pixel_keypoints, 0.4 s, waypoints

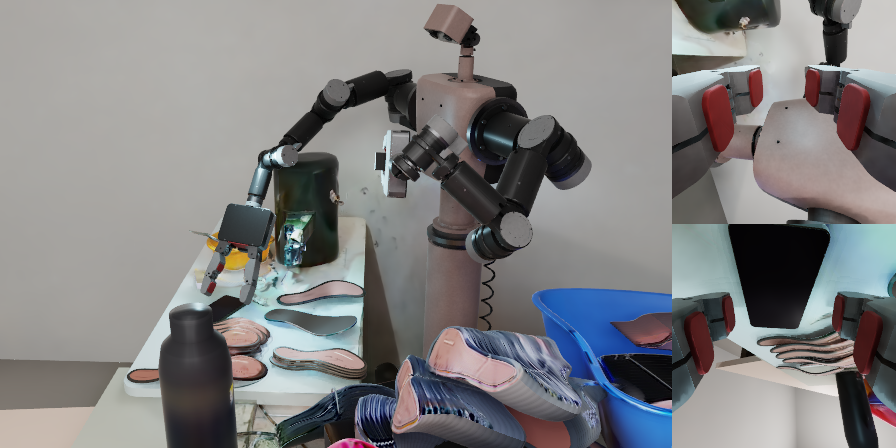R -305 200 1923, -25 93 -26, 91 13 -40, 106. L 132 -161 1731, 0 -13 99, 9 -99 -13, 51. Camera 889, 0 -94 -34

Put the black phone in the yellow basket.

R400556501368609502404622497 L557407500554384500551423500
